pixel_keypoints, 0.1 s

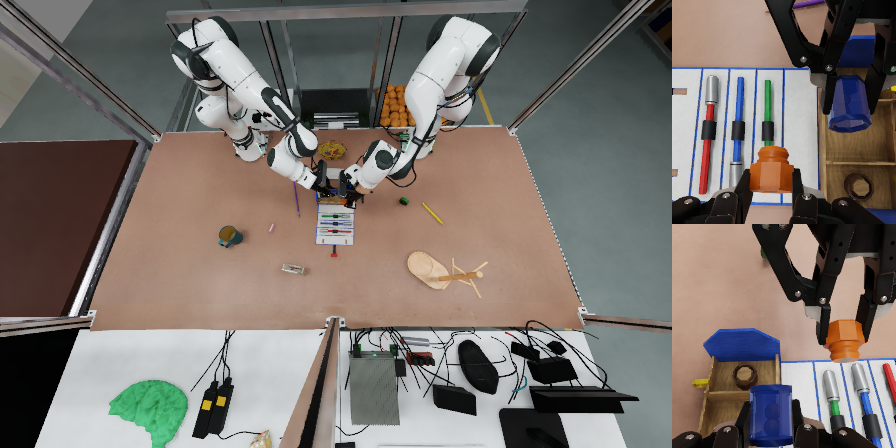R -17 -163 1007, 68 27 69, -4 94 -32, 32. L 52 -107 972, -32 30 90, 3 -94 33, 32. Camera 1039, -2 -33 -94

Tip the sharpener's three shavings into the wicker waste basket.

R478422494495437493494441503 L520451501511464495510470506
